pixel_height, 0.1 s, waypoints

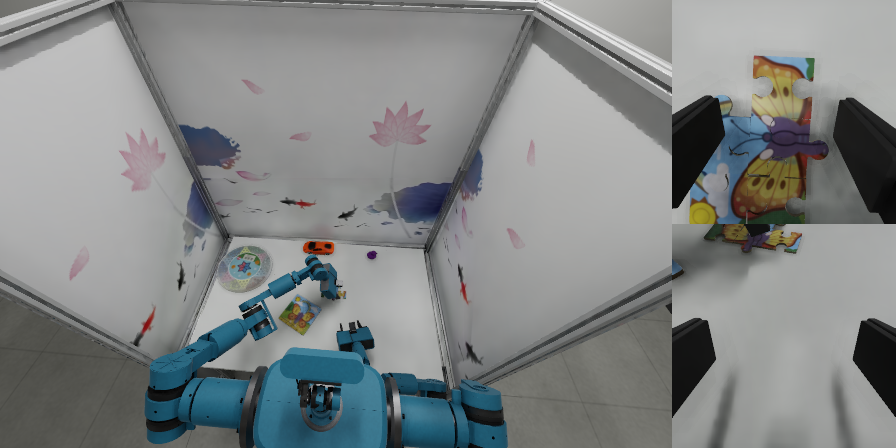R 80 1235 452, -13 63 77, 99 -1 17, 72. L 26 1255 630, 39 92 0, -3 1 -100, 59. Camera 1294, 1 76 65, 100 -1 0

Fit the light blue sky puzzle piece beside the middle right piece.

R350325059500499500500 L337292041500497500484
